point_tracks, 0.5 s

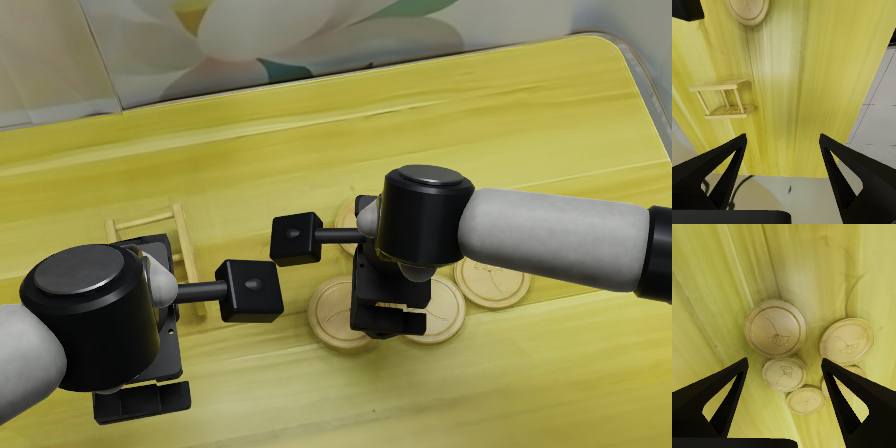R 44 63 900, -9 47 88, 5 -88 47, 89. L -151 103 736, -3 45 89, 20 88 -44, 89. Camera 868, 0 -48 -88
0: (399.7, 232.2, 0.794)
1: (379.4, 341.6, 0.874)
2: (382.1, 239.0, 0.926)
10: (119.9, 295.9, 0.629)
11: (154.0, 420.0, 0.713)
12: (139.5, 291.0, 0.760)

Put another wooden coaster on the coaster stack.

0: (504.9, 203.6, 0.807)
1: (467.2, 312.7, 0.887)
2: (481.7, 214.5, 0.939)
